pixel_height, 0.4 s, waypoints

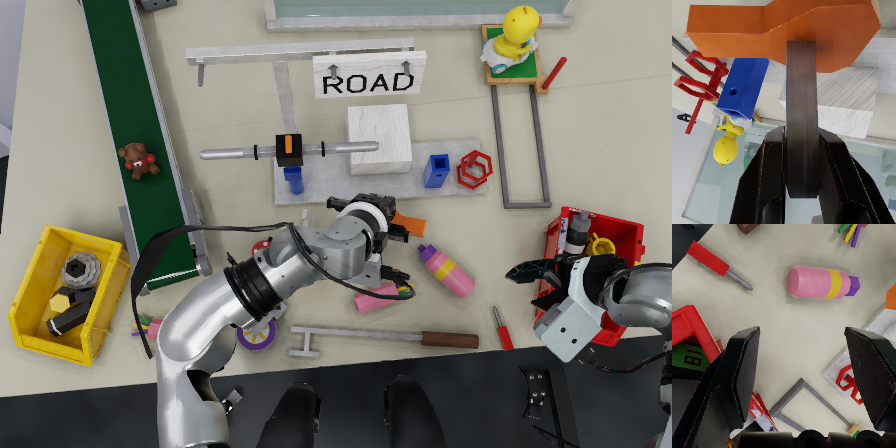R 243 702 120, -47 88 9, -71 -44 54, 51. L 65 714 243, 35 73 59, -94 24 25, 14. Camera 821, 0 96 28, 100 0 0

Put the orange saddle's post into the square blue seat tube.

R467275115489517555487 L368212152486512462486
